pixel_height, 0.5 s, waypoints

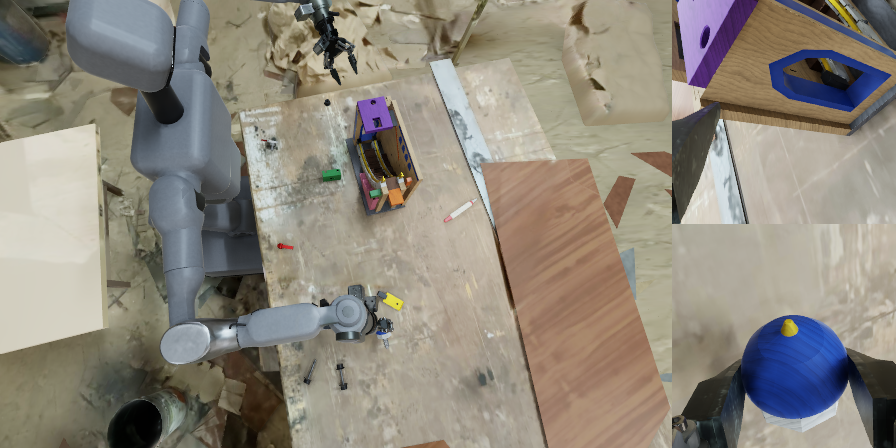R 156 1005 -78, 42 89 -19, 90 -41 13, 51. L 46 855 754, 44 50 -74, -60 78 17, 87. Camera 1088, 1 96 26, 100 -1 0

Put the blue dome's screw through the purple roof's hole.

R394273182519475495459 L348078234500500500501
